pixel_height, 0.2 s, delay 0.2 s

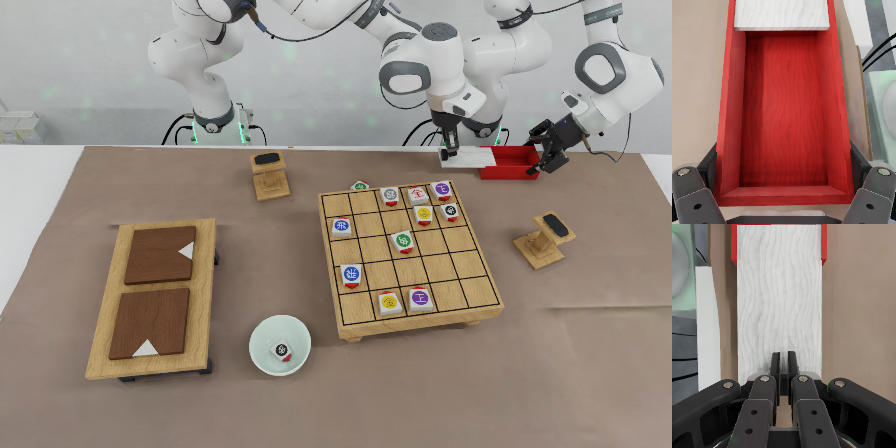R 317 801 822, 31 95 -1, 0 -1 -100, 8. L 526 843 827, -55 84 1, 1 0 100, 81. Camera 873, 1 81 59, 100 -2 0

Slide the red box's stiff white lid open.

R457145094501501500499 L525162029500500500507
